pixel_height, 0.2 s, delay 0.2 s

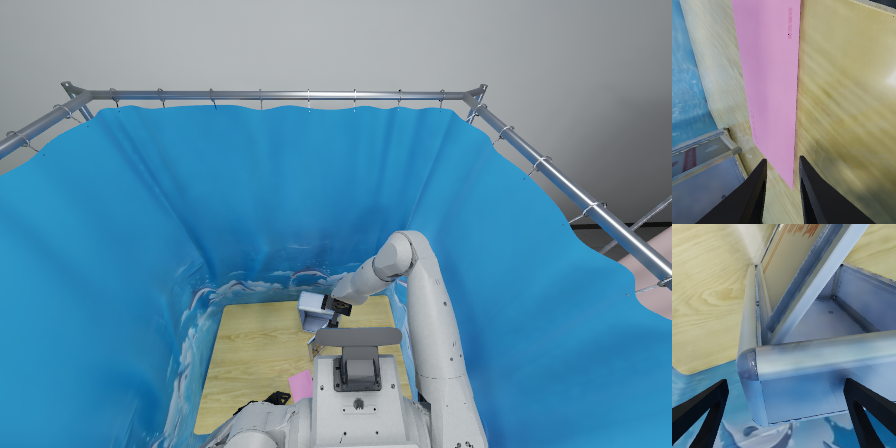R 33 1149 544, -11 97 23, -97 -16 21, 90. L -182 1407 228, 70 59 41, -55 80 -22, 25. Camera 1440, 2 72 69, 100 -3 0

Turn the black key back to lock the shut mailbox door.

R335309288498500499499 L286399033499499499501
